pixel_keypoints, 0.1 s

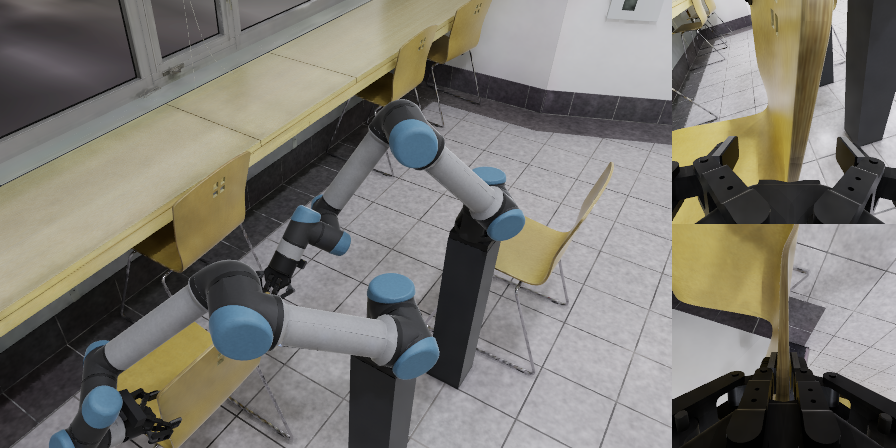R -206 230 1681, -44 90 5, 88 44 -17, 11. L -430 471 1495, 55 -5 83, 67 62 -41, 85. Camera 1249, 0 -78 -62

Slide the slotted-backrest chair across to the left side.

R446562499425615498431619499 L293797499345799498322750500
